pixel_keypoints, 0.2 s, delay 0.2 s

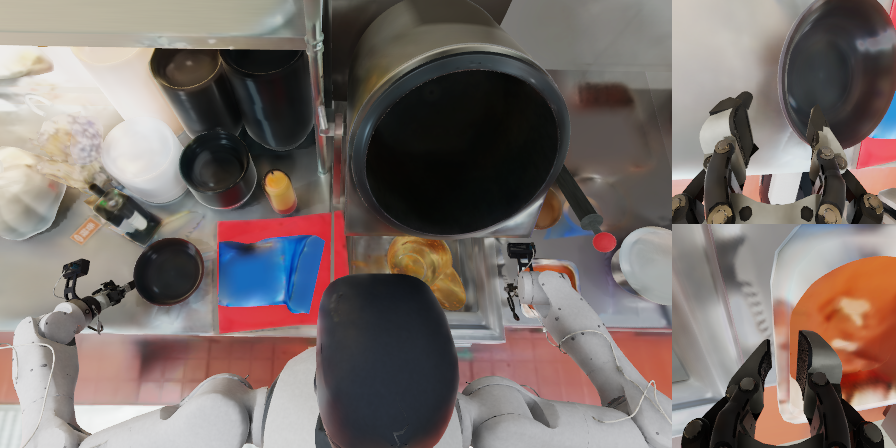R 529 182 1217, 21 13 97, 98 -2 -21, 22. L -582 174 1170, 23 -27 93, 90 -31 -31, 46. Camera 1256, 1 -33 -94

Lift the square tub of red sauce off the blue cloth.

R694596500680595498688595502 L256624500299589499280599501
